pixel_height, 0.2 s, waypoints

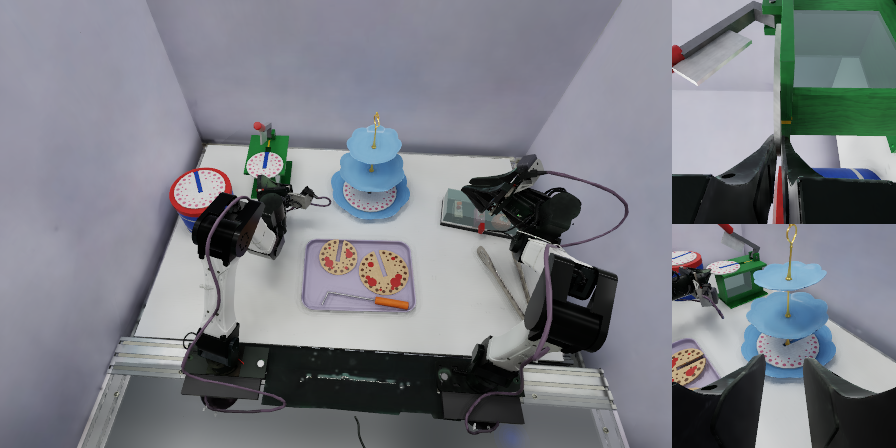R 334 647 561, -75 -12 65, 66 0 75, 31. L -207 794 707, -11 0 99, 0 100 0, 4. Camera 921, 1 83 56, 100 -1 0

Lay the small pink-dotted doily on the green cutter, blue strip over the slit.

R471185274501500499499 L263178129500498500496
